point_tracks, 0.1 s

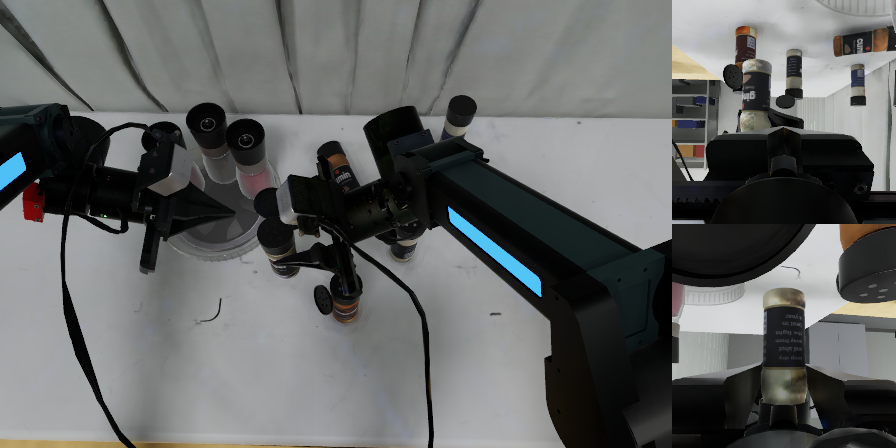R -65 27 614, -87 35 34, 19 88 -43, 37. L -133 -13 613, 93 16 33, 0 -89 45, 0. Camera 719, -1 -44 -90
0: (371.8, 210.4, 0.574)
1: (278.5, 225.3, 0.626)
2: (285.6, 268.6, 0.602)
10: (117.3, 195.0, 0.573)
11: (225.6, 206.0, 0.617)
12: (224.0, 220.9, 0.608)

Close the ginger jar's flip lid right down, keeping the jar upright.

0: (366.3, 210.7, 0.580)
1: (274.3, 236.4, 0.624)
2: (280.5, 265.3, 0.607)
10: (117.3, 195.1, 0.573)
11: (225.7, 206.1, 0.617)
12: (224.1, 220.9, 0.608)
